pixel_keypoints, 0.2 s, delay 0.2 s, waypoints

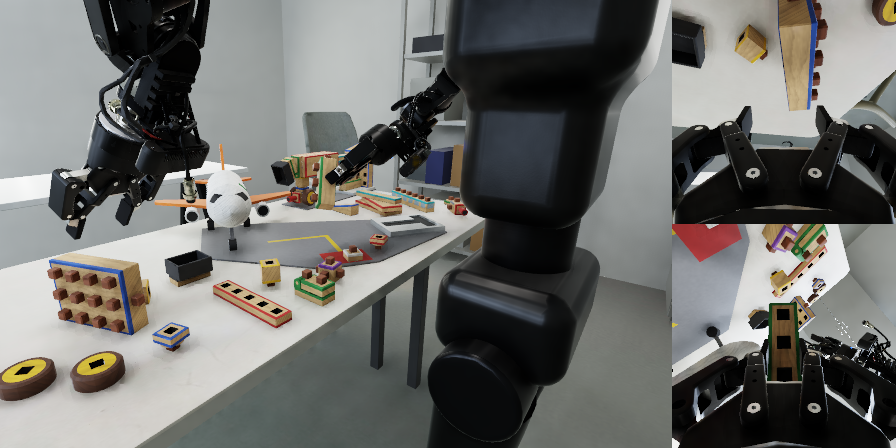R -11 -83 722, -72 58 -38, 25 -30 -92, 32. L -328 1 517, -52 73 44, -40 24 -88, 67. Camera 296, 0 -96 -29

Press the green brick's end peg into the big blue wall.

R536388500493439480496433521 L274404482217530471282501485
